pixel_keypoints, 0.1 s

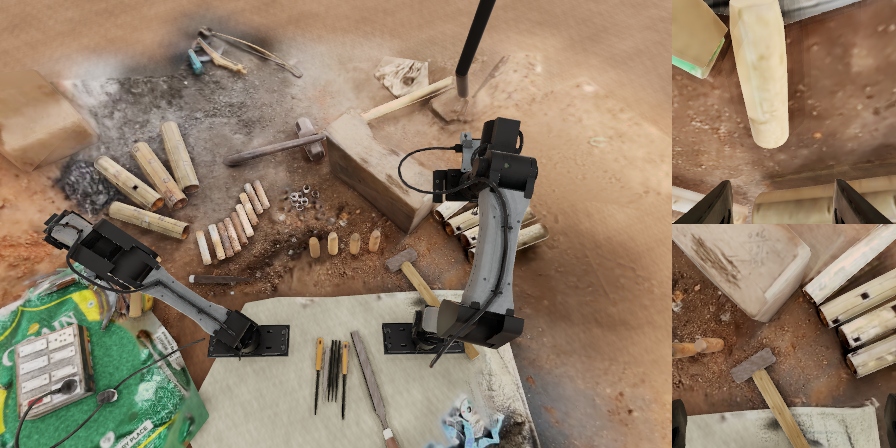R 275 -75 785, 1 2 100, 100 1 -1, 98. L -606 90 1043, 14 27 95, -79 -55 27, 49. Camera 1064, 0 -46 -89

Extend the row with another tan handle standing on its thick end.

R642439500595450500648451500 L268538506293544504306561505
